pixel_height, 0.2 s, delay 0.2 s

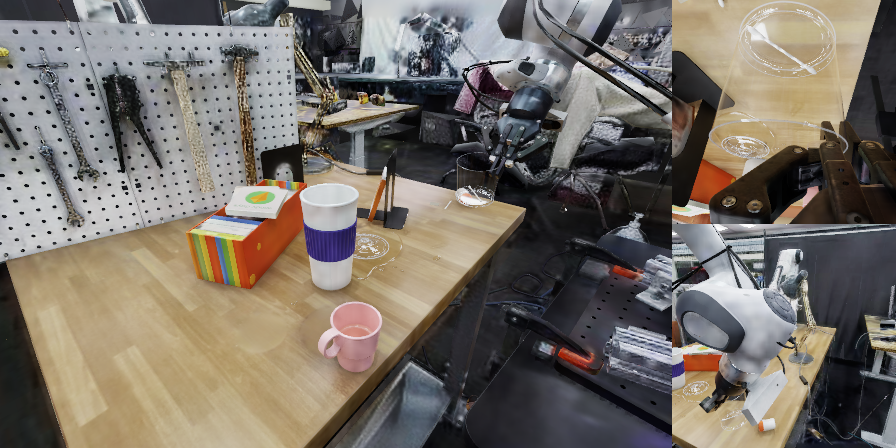R 326 216 642, -44 82 -36, 70 7 -71, 10. Camera 346, -1 46 89, 100 2 0

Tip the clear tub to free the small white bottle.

R489186100484504513490
